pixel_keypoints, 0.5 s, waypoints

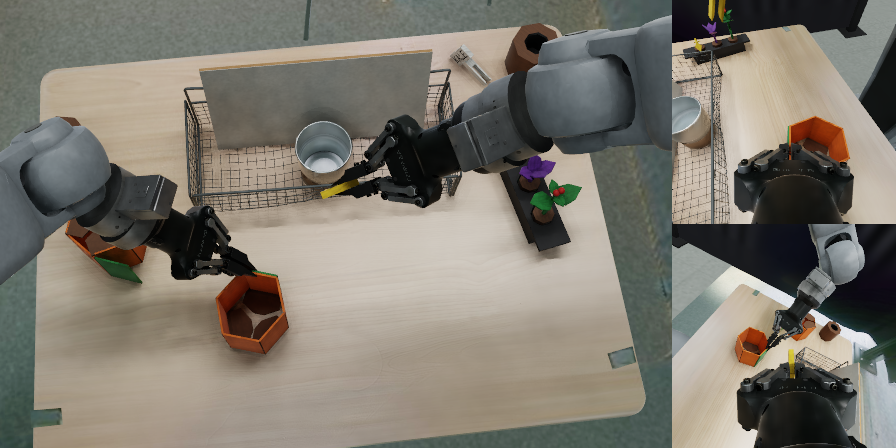R 5 -39 870, -70 23 68, -37 -93 -7, 8. L -107 61 1028, 61 38 70, -21 92 -32, 4. Camera 1077, 0 -33 -94

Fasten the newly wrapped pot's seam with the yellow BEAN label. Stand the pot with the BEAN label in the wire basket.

R556473531472513523471487528 L348520500415583501419560499
